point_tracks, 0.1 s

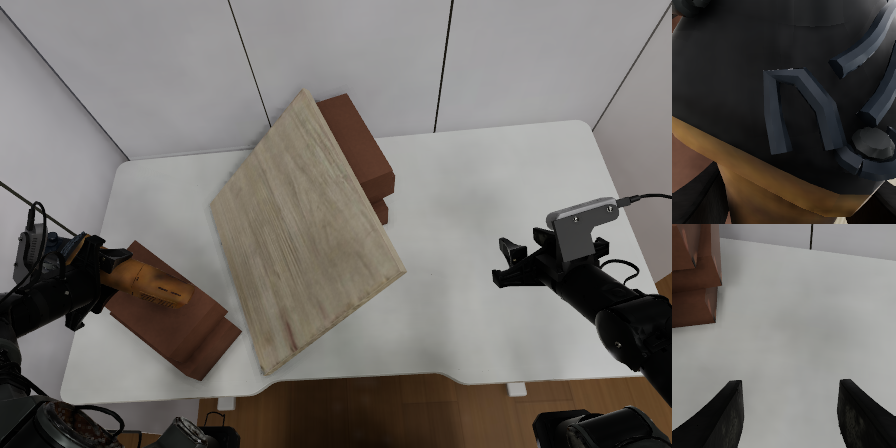R 288 26 660, -17 -38 91, 96 -28 7, 50. L -370 77 725, 27 -23 94, 39 -86 -32, 55. Camera 859, -10 -47 -88
0: (575.2, 279.1, 0.551)
1: (501.2, 246.9, 0.658)
2: (543.1, 234.3, 0.662)
10: (55.6, 296.5, 0.612)
11: (123.1, 250.6, 0.713)
12: (113.1, 287.2, 0.737)

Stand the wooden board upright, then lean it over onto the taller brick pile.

0: (575.1, 279.0, 0.551)
1: (501.0, 247.0, 0.658)
2: (543.2, 234.2, 0.662)
10: (71.5, 300.4, 0.630)
11: (140.5, 265.4, 0.729)
12: (138.3, 282.7, 0.741)
